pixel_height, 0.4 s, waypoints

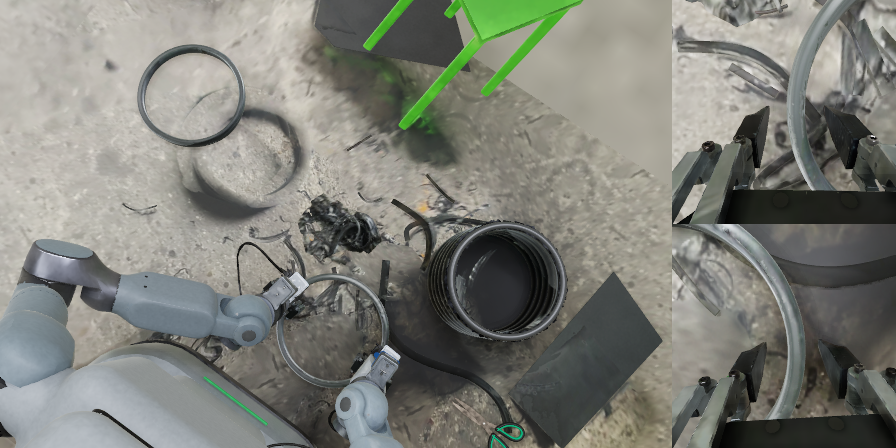R 88 1538 -102, 14 97 22, 82 1 -58, 48. L -98 1536 61, 25 94 23, 68 -1 -73, 48. Camera 1563, 0 99 14, 100 0 0

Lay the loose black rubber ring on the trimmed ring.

R376362018500500500452 L296291019501500500452
